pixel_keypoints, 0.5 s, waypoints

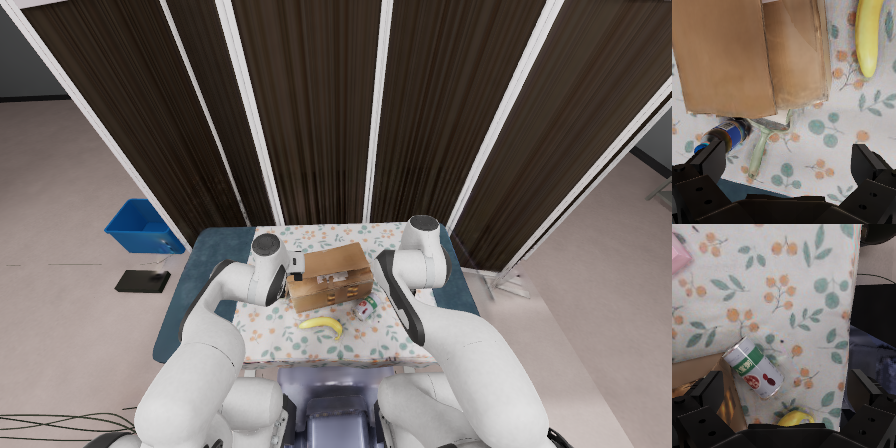R 226 214 906, 2 67 75, 4 75 -67, 85. L -191 200 955, -5 46 89, 9 89 -45, 85. Camera 1141, -2 -66 -76

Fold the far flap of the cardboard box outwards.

L470573558473597574468556548
